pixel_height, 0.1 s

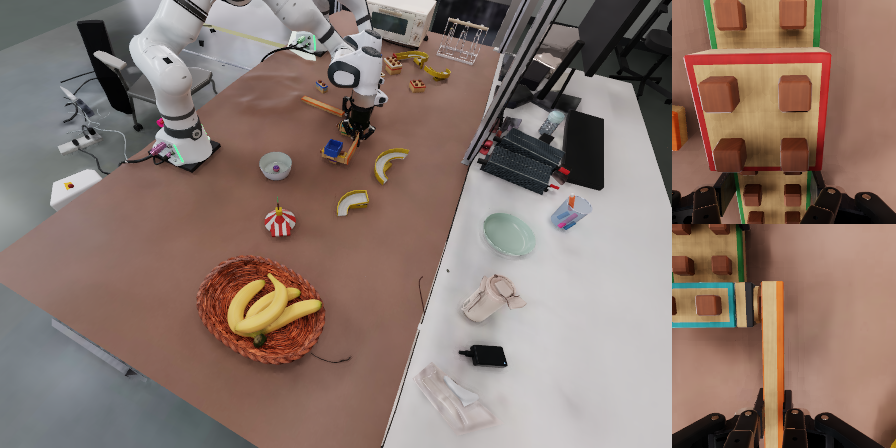R 139 812 1010, -1 100 -4, 94 -1 -34, 17. L 140 836 1178, -10 97 -24, 93 0 -36, 64. Camera 851, 5 81 59, 100 -7 0

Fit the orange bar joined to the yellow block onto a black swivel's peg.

R355142037500500500483 L356123015500500500460
